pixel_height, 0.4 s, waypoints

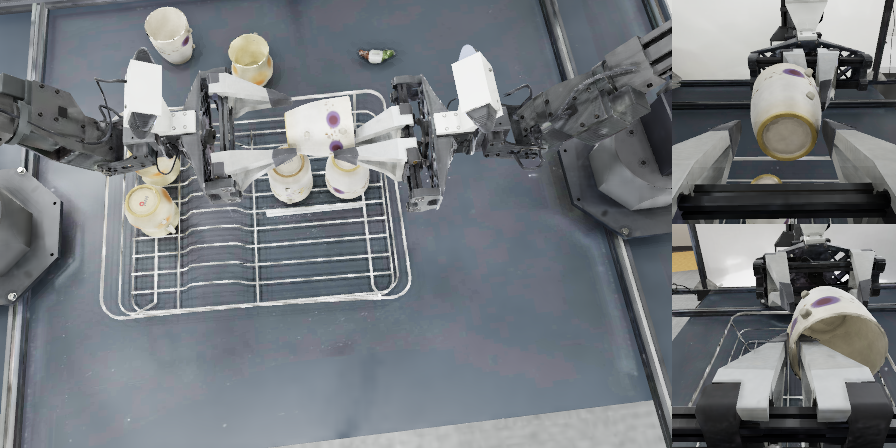R 0 574 288, -100 1 -10, -10 0 100, 5. L -68 574 314, 99 -2 11, 11 1 -99, 61. Camera 794, -1 94 33, 100 2 0

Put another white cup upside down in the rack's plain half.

R344149221500500500495 L291132217500501501501
